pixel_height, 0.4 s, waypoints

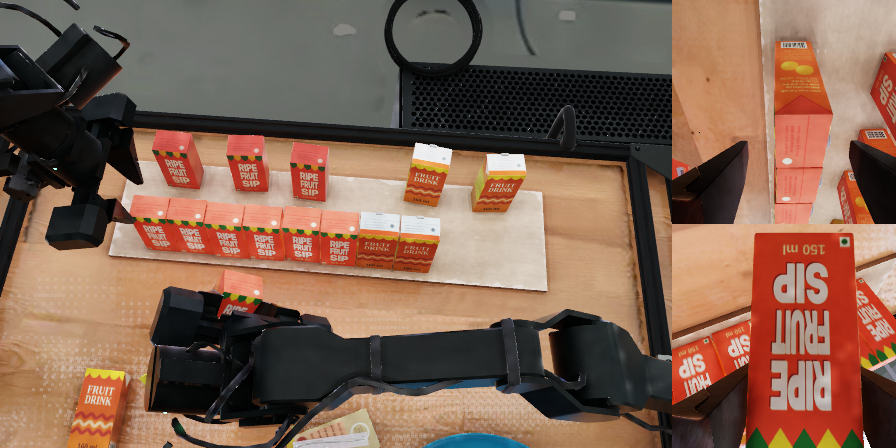R -109 731 244, -28 66 69, -90 -44 5, 46. L -239 715 367, 34 94 -3, 7 1 100, 50. Camera 848, 1 91 42, 100 -1 0

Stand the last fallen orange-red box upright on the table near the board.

R251281106536483452483 L132199132501500500501
